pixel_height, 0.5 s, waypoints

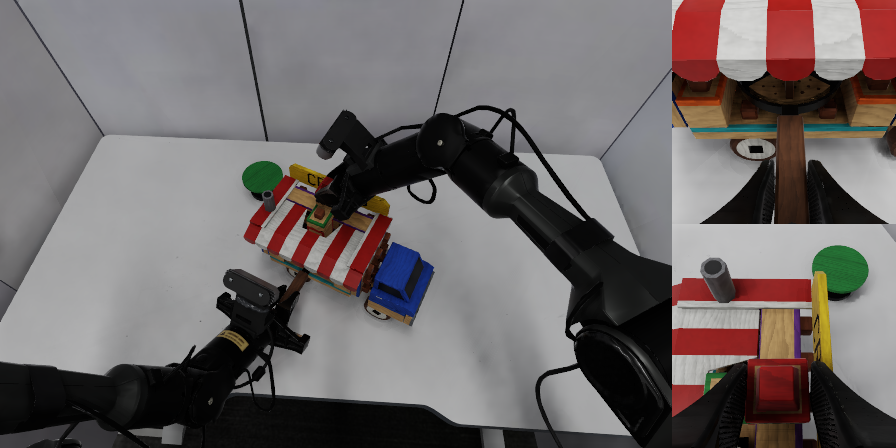R -10 474 389, -64 71 31, 44 0 90, 33. L -76 585 260, 40 50 77, 89 0 -46, 17. Camera 695, 0 83 56, 100 0 0

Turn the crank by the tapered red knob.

R327187221500500500467 L287296111500500500483
